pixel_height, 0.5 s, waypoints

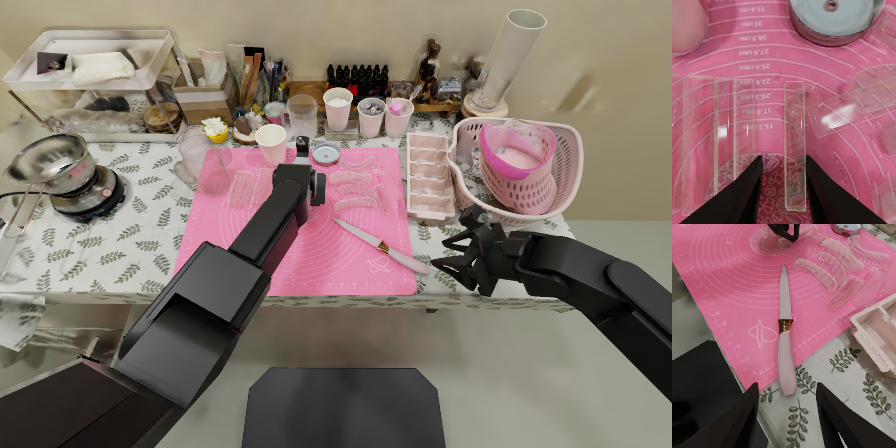R 191 487 221, -60 69 41, 58 1 82, 44. L -72 576 416, 1 89 46, 100 1 -4, 33. Base. Camera 594, 0 87 50, 100 0 0

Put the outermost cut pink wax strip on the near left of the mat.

R443254107500500500501 L306198002495499500501 B500500500
